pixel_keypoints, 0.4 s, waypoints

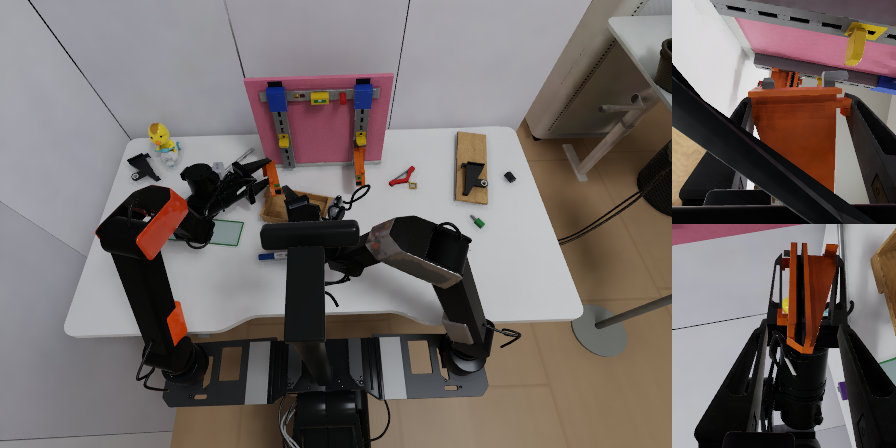R -116 -65 811, -45 -66 60, 1 66 75, 44. L -172 -137 889, 71 -52 47, 1 -66 -75, 56. Camera 806, -1 -49 -87

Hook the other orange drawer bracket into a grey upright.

R468500516446437519449464512 L394456500432407504436435493
